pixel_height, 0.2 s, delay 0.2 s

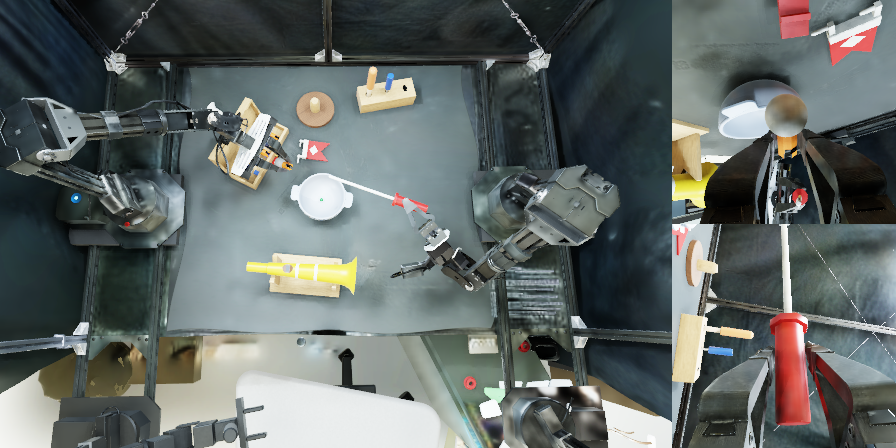R 164 891 239, -67 -10 74, -13 -96 -25, 21. L -116 951 351, 61 78 -15, 43 -16 89, 14. Camera 1058, 1 98 21, 100 -1 0

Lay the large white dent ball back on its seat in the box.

R407204166500500500479 L266165079505502533486
